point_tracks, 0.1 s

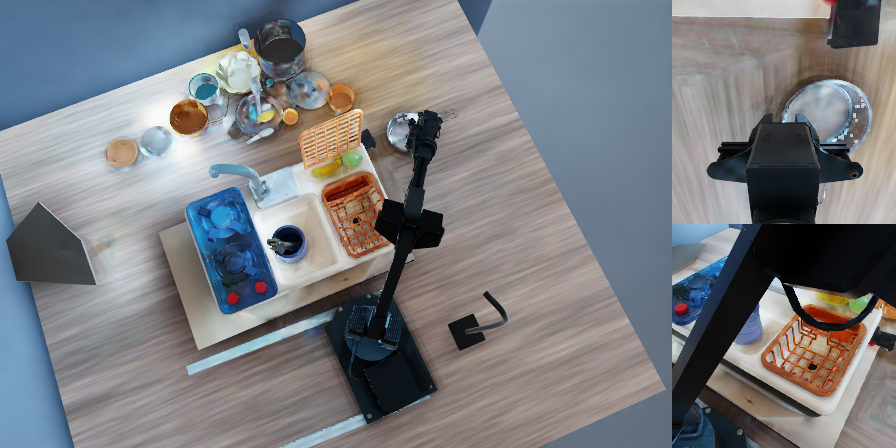R 180 -171 1218, -1 16 99, -38 -92 15, 25. Camera 1131, -1 -25 -97
0: (426.5, 129.5, 1.099)
1: (421.0, 156.5, 1.214)
2: (412.9, 138.3, 1.221)

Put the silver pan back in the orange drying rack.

0: (426.1, 130.1, 1.101)
1: (418.4, 152.0, 1.218)
2: (414.8, 144.0, 1.221)
